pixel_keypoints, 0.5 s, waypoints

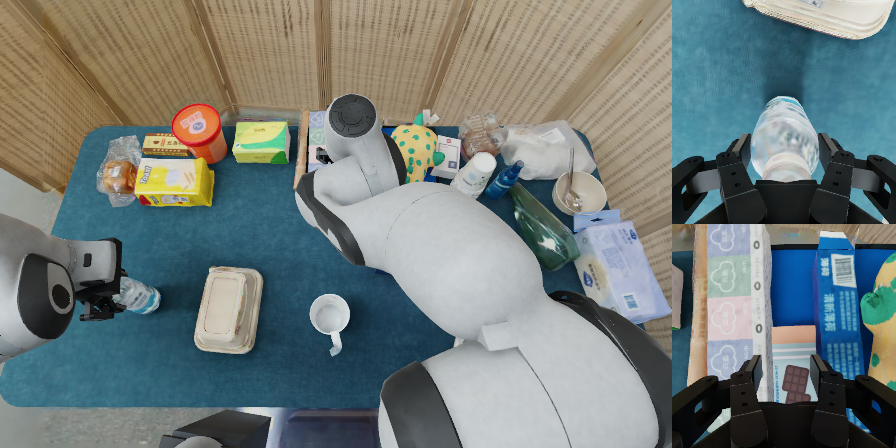R 25 -146 853, 1 4 100, 100 3 -1, 43. L -433 133 721, 1 37 93, 17 92 -36, 58. Camera 845, 0 -37 -93

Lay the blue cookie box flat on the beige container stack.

R518429470493466464537469464 L243580500283615511283587490
